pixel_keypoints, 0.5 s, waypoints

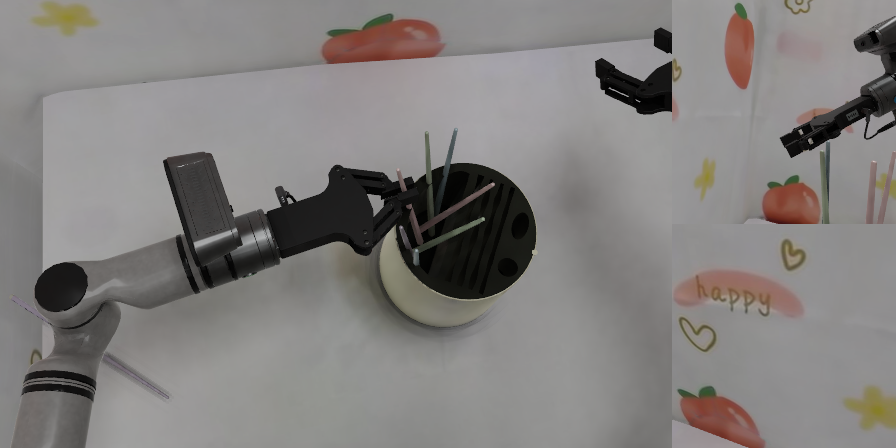R 297 -164 699, -38 -57 73, 88 -46 10, 62. L 68 -31 689, 94 -31 12, 34 87 -35, 5. Camera 902, 0 -23 -97

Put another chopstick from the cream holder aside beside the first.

L398410232555365248547331247
